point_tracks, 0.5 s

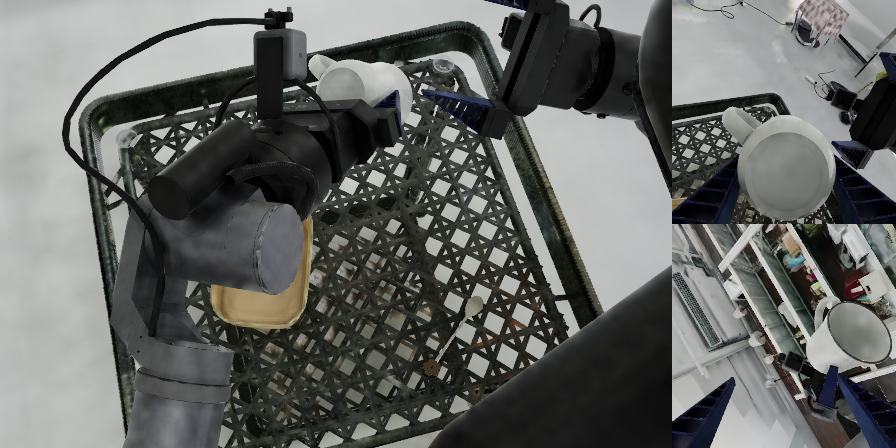R 109 -178 751, -96 -16 -22, -25 84 48, 103. L 25 -129 774, 41 -54 73, 88 3 -48, 74. Camera 958, 0 -40 -92
0: (555.7, 68.4, 0.777)
1: (466.9, -17.8, 0.722)
2: (427.6, 101.1, 0.781)
10: (308.1, 153.7, 0.686)
11: (402.5, 95.6, 0.751)
12: (320.0, 100.0, 0.796)

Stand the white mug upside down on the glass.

0: (556.1, 69.1, 0.778)
1: (467.3, -17.0, 0.723)
2: (428.1, 102.0, 0.783)
10: (343.4, 232.5, 0.751)
11: (409.8, 211.6, 0.850)
12: (341.9, 198.3, 0.872)
